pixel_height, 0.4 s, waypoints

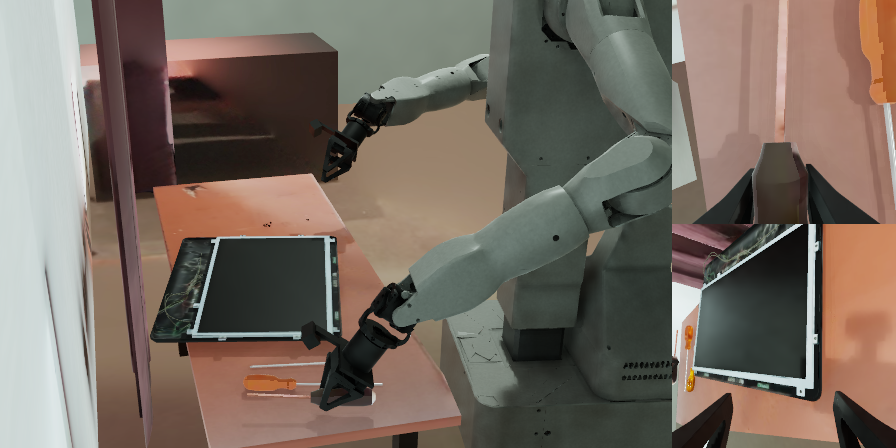R -22 710 1971, -53 58 -62, -5 71 70, 62. L -17 844 1219, -57 82 -2, -2 1 100, 30. Base. Camera 877, 0 39 92, 100 0 0

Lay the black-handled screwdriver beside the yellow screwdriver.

R327173167500500500501 L326401024501500500470 B500500500
